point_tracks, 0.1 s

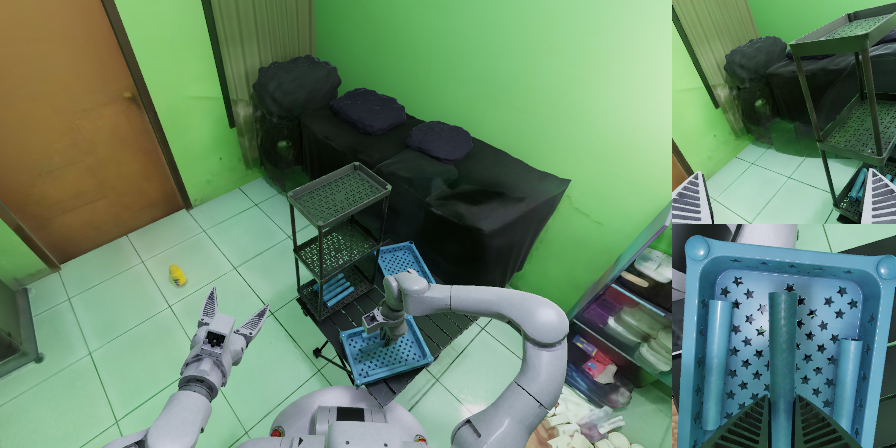R 166 395 1147, -2 69 72, -37 -67 64, 16. L -224 178 798, 5 -44 90, 94 32 10, 119. Camera 1187, 2 -70 -72
0: (390.1, 324.0, 1.061)
1: (387.8, 346.1, 1.135)
2: (382.8, 336.5, 1.159)
10: (222.1, 338.1, 0.690)
11: (268.7, 308.9, 0.805)
12: (211.1, 291.4, 0.790)

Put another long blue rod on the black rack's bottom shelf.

0: (390.0, 323.4, 1.059)
1: (386.9, 344.3, 1.136)
2: (383.1, 337.1, 1.154)
